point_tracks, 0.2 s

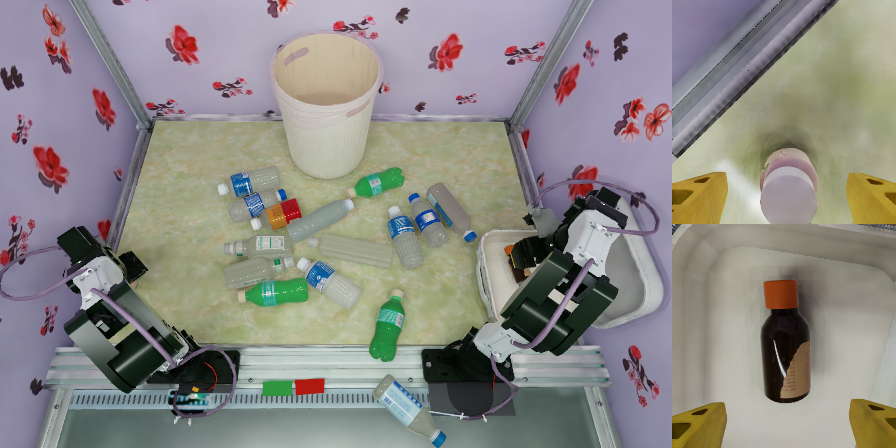R 459 79 928, -4 34 94, 98 -15 9, 62. L -509 128 952, -30 18 93, 71 -61 35, 59. Camera 946, 1 -49 -87
0: (564.1, 242.8, 0.815)
1: (517.7, 261.0, 0.924)
2: (551.2, 255.5, 0.932)
10: (110.1, 274.7, 0.839)
11: (136.1, 267.1, 0.965)
12: (106.1, 289.2, 0.938)

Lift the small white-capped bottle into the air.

0: (559.7, 241.2, 0.816)
1: (512.5, 257.3, 0.926)
2: (545.5, 250.8, 0.935)
10: (110.1, 274.7, 0.839)
11: (128.7, 272.6, 0.958)
12: (113.9, 283.5, 0.945)
